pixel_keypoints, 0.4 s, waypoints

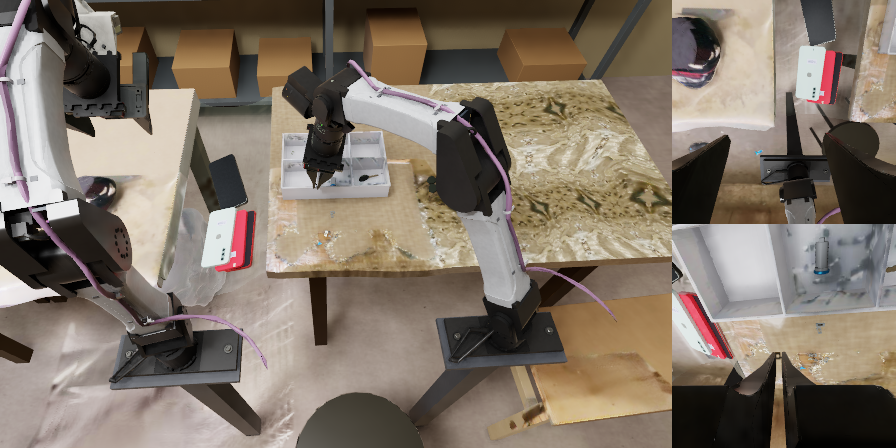R -40 -91 886, -16 34 93, 98 20 9, 5. L -346 -157 666, -6 9 99, 100 -5 6, 87. Camera 777, 1 -55 -83

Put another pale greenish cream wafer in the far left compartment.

R482344557462370548470369553 L243309500320351500249355500
